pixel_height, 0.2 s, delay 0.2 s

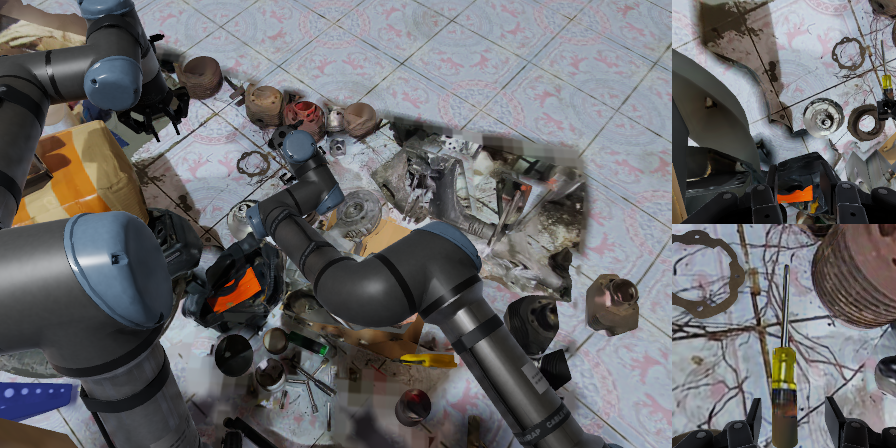R -90 1203 799, -3 92 39, 79 -22 57, 54. L -343 827 645, 1 100 -2, 91 0 42, 38. Camera 1254, 0 89 47, 100 0 0

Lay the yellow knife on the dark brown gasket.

R303170056500500500501 L166132426500500500499
